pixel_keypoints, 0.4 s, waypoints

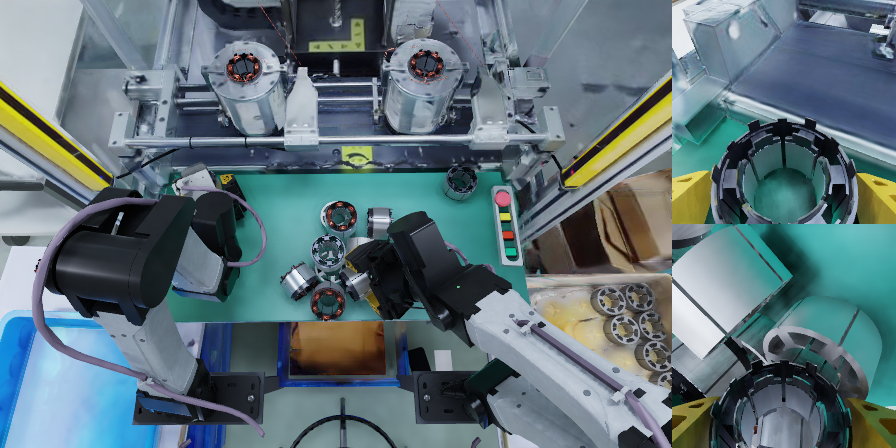R 45 93 687, -55 7 83, 47 85 23, 60. L -259 -69 788, -40 -65 65, 90 -41 14, 73. Camera 944, -1 -34 -94

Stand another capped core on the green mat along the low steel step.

R575586500521567507532596493 L376505431387421431338454434
